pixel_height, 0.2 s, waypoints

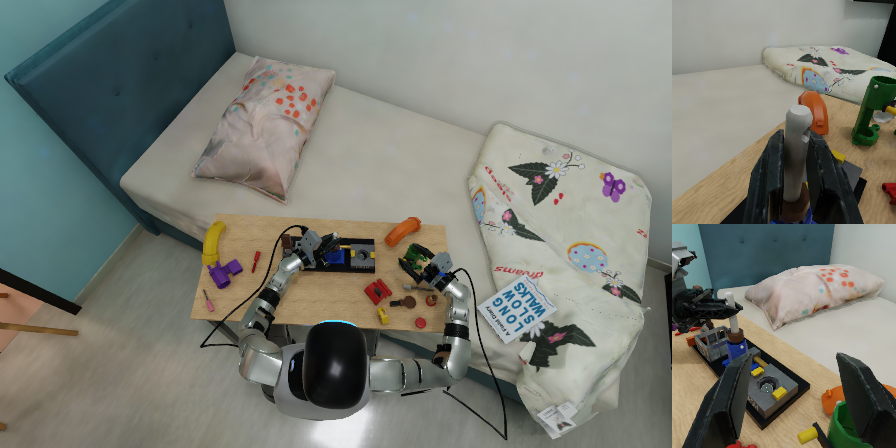R 226 937 425, -70 0 71, 71 0 70, 60. L 21 982 497, 81 -3 59, 59 1 -81, 14. Camera 1226, 2 87 48, 100 -2 0

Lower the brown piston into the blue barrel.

R409254289501500500499 L337239236499499500486
